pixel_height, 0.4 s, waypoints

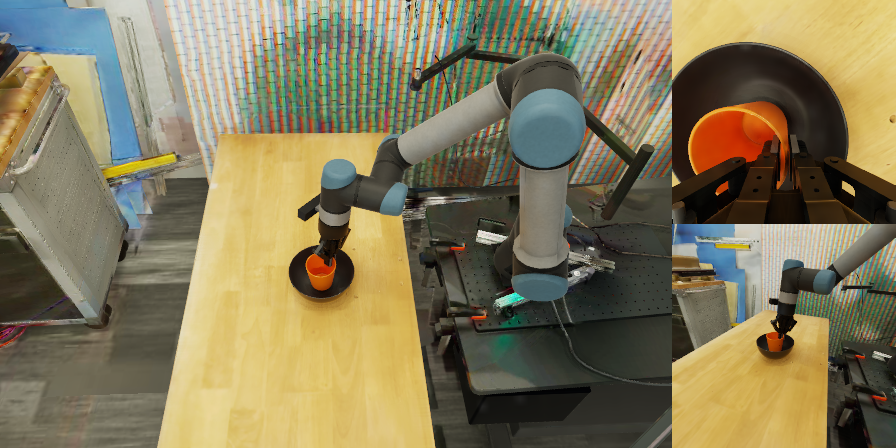R -14 1057 789, -7 99 -9, 63 12 77, 6. Camera 1140, 0 76 65, 100 0 0

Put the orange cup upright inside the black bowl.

R330259080500500500494
